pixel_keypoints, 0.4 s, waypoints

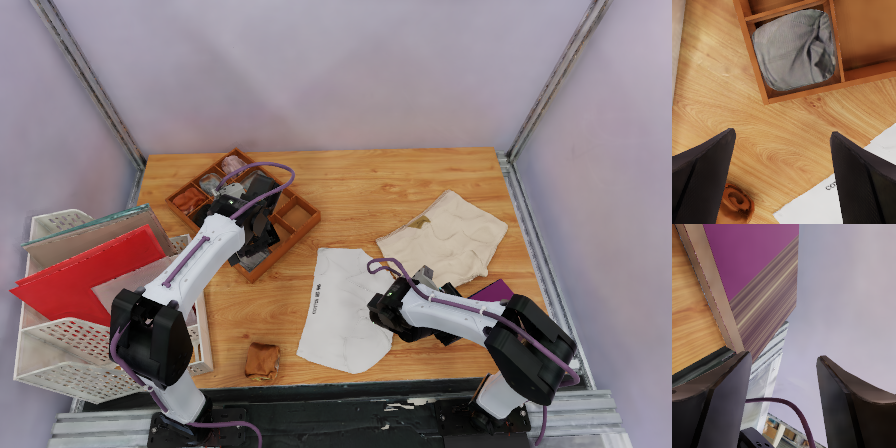R 298 215 877, 77 -5 64, 46 -65 -61, 50. L -199 60 935, -30 13 94, 83 -45 33, 65. Camera 979, 2 -52 -85

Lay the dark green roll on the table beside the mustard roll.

R603666500625660502648634498 L387464601392463585367491585
